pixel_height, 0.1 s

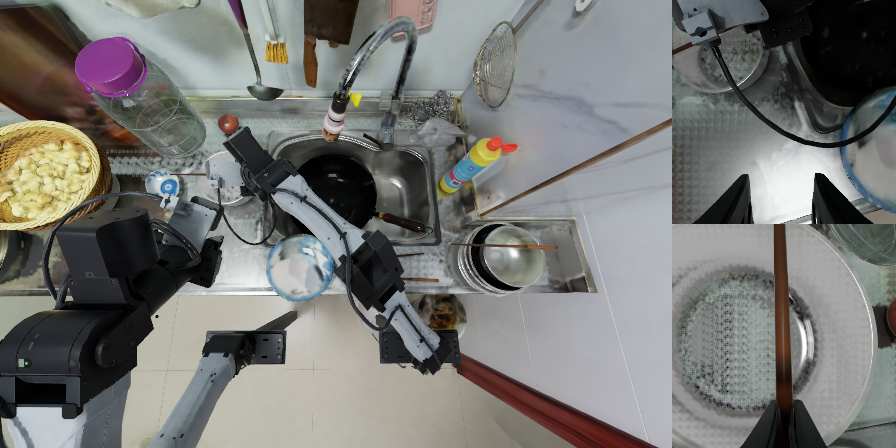R -243 601 293, -60 72 35, 0 -45 90, 7. L -226 441 88, 2 83 56, 93 19 -30, 30. Camera 704, 1 97 25, 100 -1 0

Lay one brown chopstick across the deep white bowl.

R242175099499499501493 L210238263500500500499
